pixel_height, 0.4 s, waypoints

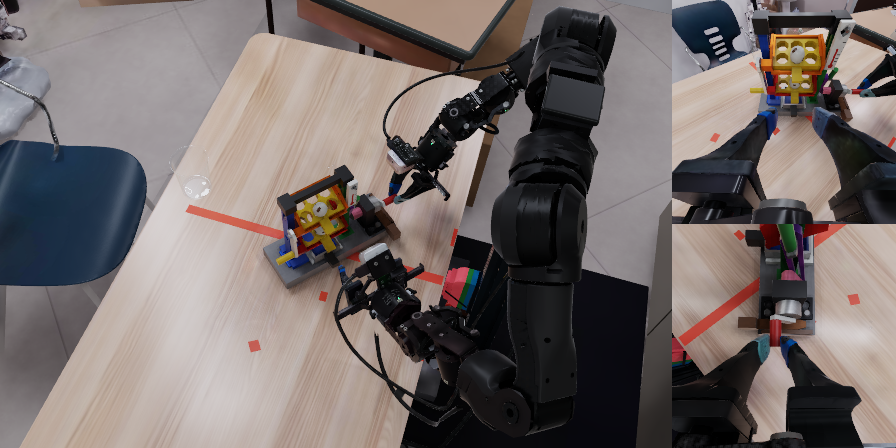R 118 1077 758, -56 76 -34, -54 -2 84, 12. L 34 989 555, -50 33 80, 85 0 53, 39. Camera 1151, 0 84 54, 100 0 0

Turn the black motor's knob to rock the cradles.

R398200066500500500488 L355265161500500500501
